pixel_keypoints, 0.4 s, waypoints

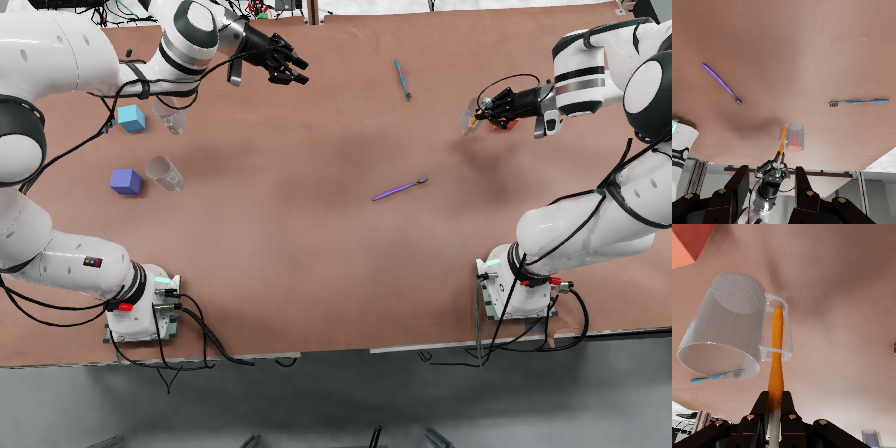R 433 -330 1131, -69 0 73, -27 93 -26, 13. L -84 -383 955, 78 19 59, -4 -93 36, 42. Camera 1103, 0 -32 -95

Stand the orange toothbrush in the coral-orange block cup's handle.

R683325509642334507641343510 L425242500467260500467289500
